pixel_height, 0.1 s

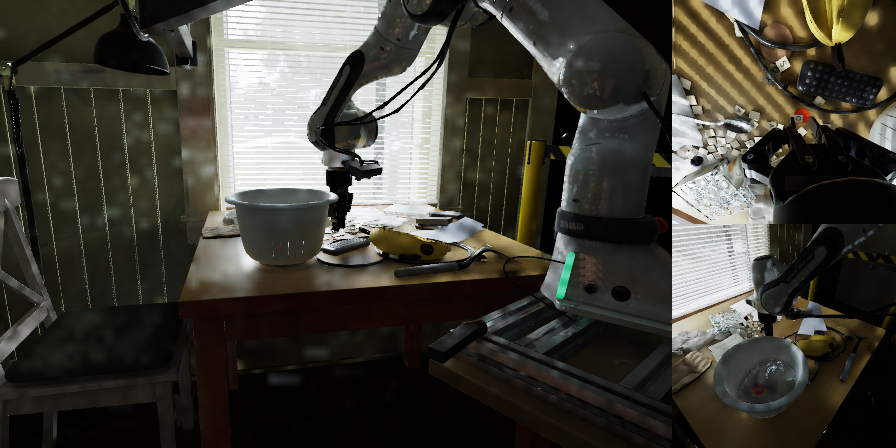R 11 275 1192, 1 100 0, -49 0 -87, 32. Camera 322, 0 22 98, 100 -1 0

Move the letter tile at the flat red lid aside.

R338236015500498501499
